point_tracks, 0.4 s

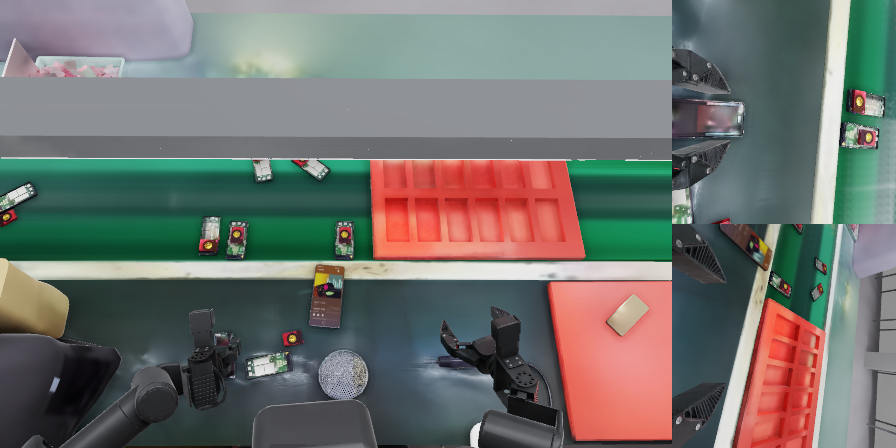R 286 191 1170, -24 -47 85, 96 -24 14, 108. L -277 287 1283, -7 -7 100, 99 -11 6, 58. Camera 1334, 1 -41 -91
0: (493.6, 348.2, 1.068)
1: (439.3, 319.2, 1.161)
2: (493.7, 304.1, 1.179)
10: (212.0, 360.4, 1.163)
11: (236.5, 342.0, 1.285)
12: (203.9, 345.9, 1.280)

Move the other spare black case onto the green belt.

10: (213.0, 366.6, 1.167)
11: (237.5, 347.9, 1.288)
12: (204.7, 351.8, 1.284)
